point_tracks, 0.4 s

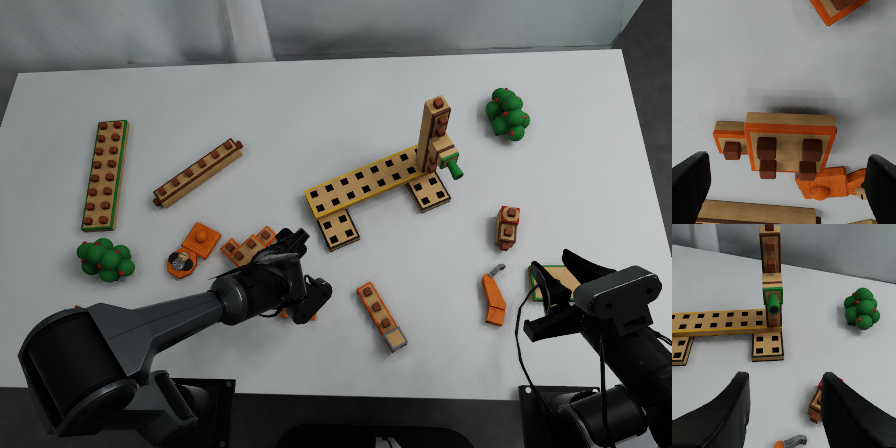R 280 55 614, -28 -61 74, 94 -32 10, 39. L -126 72 837, -29 1 96, -68 70 -21, 85. Camera 869, -8 -37 -93
0: (622.5, 341.0, 0.526)
1: (533.8, 274.3, 0.611)
2: (575.4, 259.1, 0.617)
10: (275.2, 271.1, 0.722)
11: (242.1, 287.3, 0.826)
12: (284.9, 244.3, 0.848)

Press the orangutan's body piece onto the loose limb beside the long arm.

0: (622.5, 341.2, 0.526)
1: (533.8, 274.5, 0.611)
2: (575.3, 259.3, 0.617)
10: (273.5, 271.5, 0.725)
11: (239.6, 286.4, 0.828)
12: (283.7, 244.5, 0.851)
